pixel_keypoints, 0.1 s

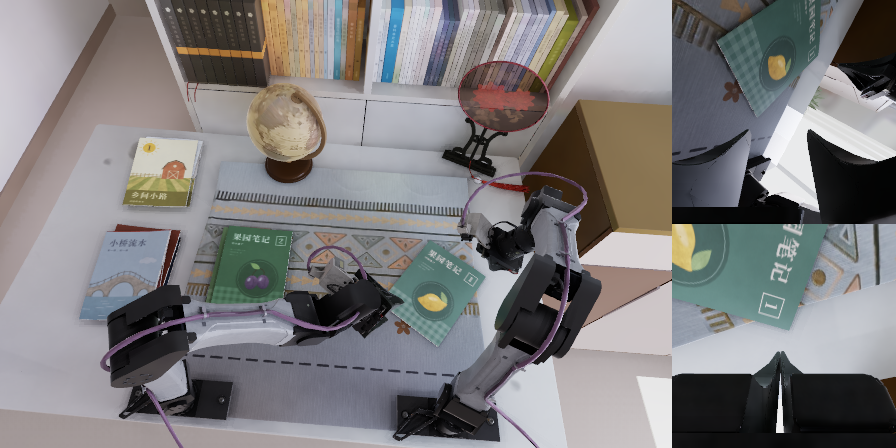R 367 100 975, -34 36 87, 37 -80 48, 0. L 112 178 875, 57 -10 81, 52 -72 -46, 55. Camera 966, 2 -50 -87

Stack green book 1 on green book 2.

R693540500654570500656559500 L528654499568608497546645500
